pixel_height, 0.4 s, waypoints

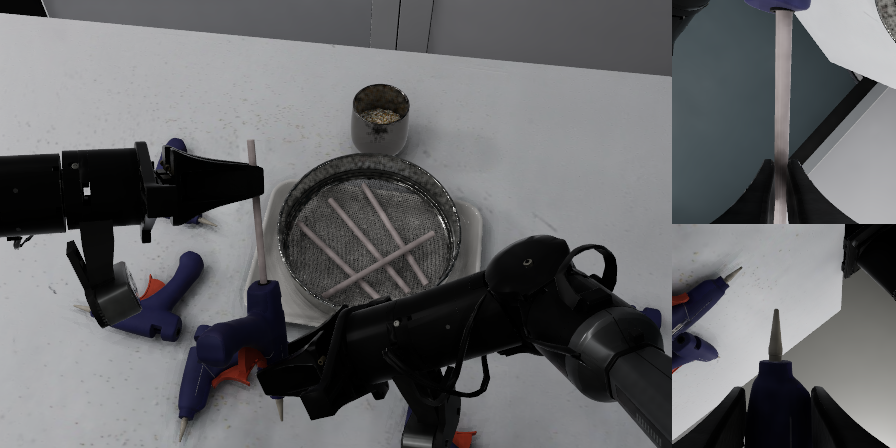R -44 557 239, -85 53 -1, -34 -56 -76, 29. L -72 442 346, 95 22 24, -32 66 68, 6. Camera 718, 0 82 57, 100 0 0

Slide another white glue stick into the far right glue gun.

R282369163501500501471 L248246238503497499494
